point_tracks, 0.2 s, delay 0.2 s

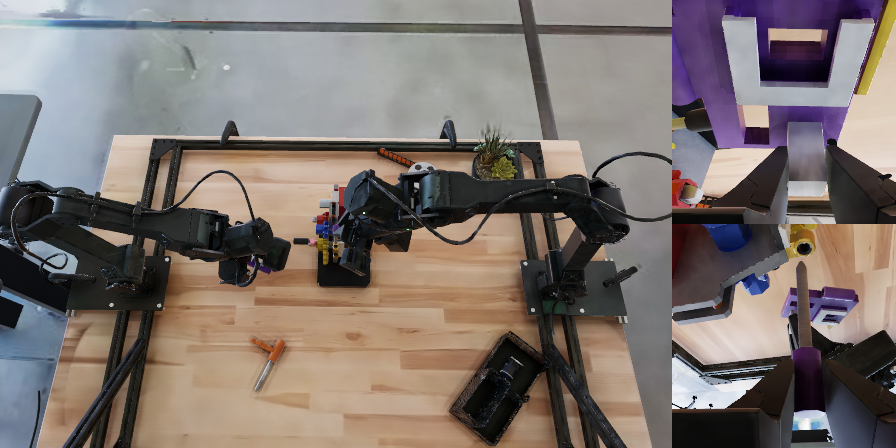R 6 10 868, -59 17 79, -26 89 -38, 11. L -154 30 1012, 36 -4 93, -88 -33 33, 14. Camera 1030, 0 -41 -91
0: (382.9, 218.3, 0.774)
1: (341.6, 222.1, 0.874)
2: (337.2, 237.2, 0.862)
10: (233.4, 242.4, 0.900)
11: (258.3, 235.2, 1.018)
12: (271.4, 240.7, 1.007)

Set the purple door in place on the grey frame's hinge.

0: (382.8, 218.3, 0.774)
1: (340.8, 224.8, 0.872)
2: (338.0, 234.4, 0.865)
10: (235.2, 253.7, 0.884)
11: (264.5, 245.8, 0.998)
12: (272.6, 246.2, 0.990)
